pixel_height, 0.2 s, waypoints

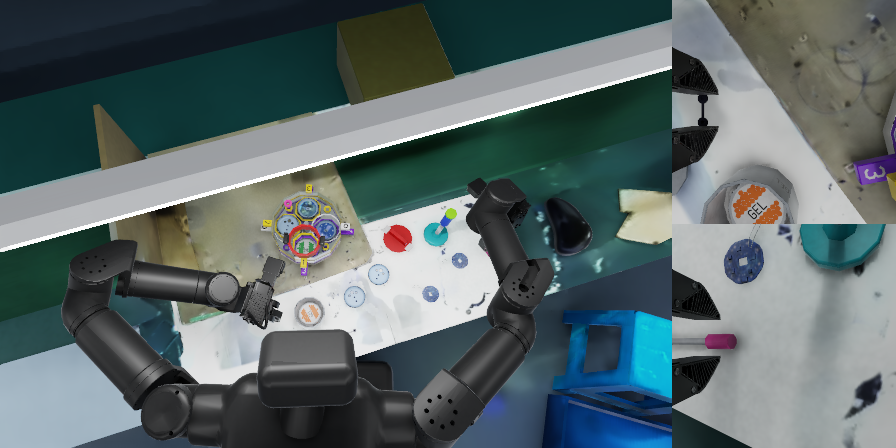R 477 1278 374, 10 98 -18, 86 1 52, 34. L -185 1276 158, -1 100 -1, 96 1 -29, 31. Camera 1329, 0 95 32, 100 -1 0

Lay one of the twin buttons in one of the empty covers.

R492243051500500500501 L288307088501483499498
